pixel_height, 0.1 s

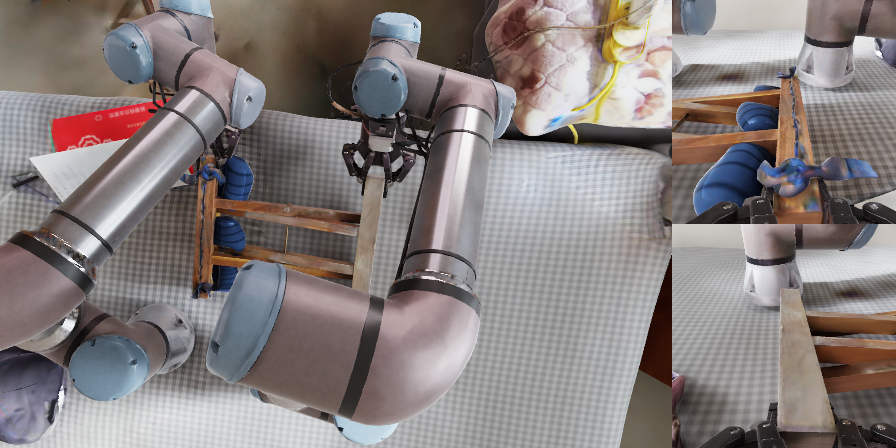R 21 903 54, -9 64 -76, -99 2 13, 36. L -304 890 99, -9 64 -76, -99 1 13, 34. Camera 995, -6 100 -2, 100 6 0

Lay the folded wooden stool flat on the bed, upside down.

R375188078494500501477 L212165092495500500479
